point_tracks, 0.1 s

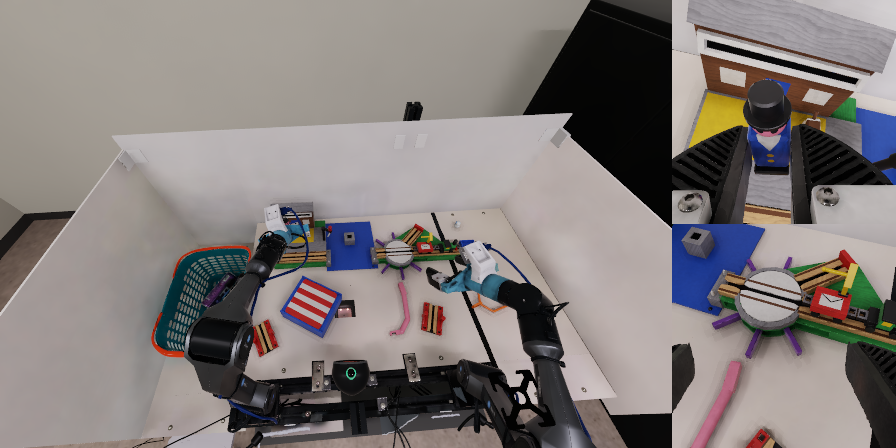R 317 122 735, -29 -15 94, 92 -31 24, 89. L -165 16 891, 1 -22 98, 96 -27 -7, 21. Camera 866, -1 -62 -79
0: (479.4, 280.8, 0.622)
1: (429.5, 272.6, 0.722)
2: (460.3, 259.3, 0.748)
10: (281.4, 237.7, 0.773)
11: (294.6, 226.9, 0.889)
12: (283.6, 230.1, 0.892)

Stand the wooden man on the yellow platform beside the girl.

0: (479.4, 280.8, 0.622)
1: (429.4, 272.7, 0.722)
2: (460.3, 259.3, 0.748)
10: (273.7, 233.0, 0.790)
11: (285.0, 221.1, 0.904)
12: (277.8, 222.1, 0.905)
